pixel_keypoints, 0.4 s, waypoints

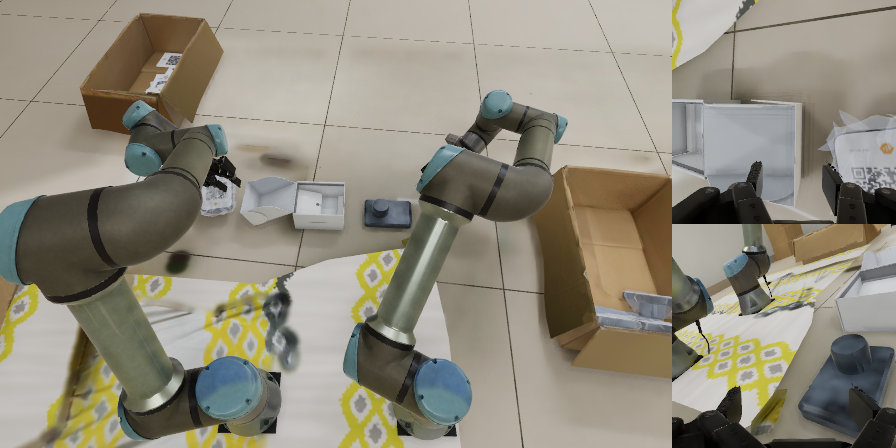R 278 -94 1127, -67 74 -4, -53 -44 73, 88. L -313 -116 1117, 54 48 69, -84 26 48, 53. Camera 1005, -1 -54 -84

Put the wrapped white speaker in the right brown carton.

R605408493596471530570445491 L364407500388447498403437502
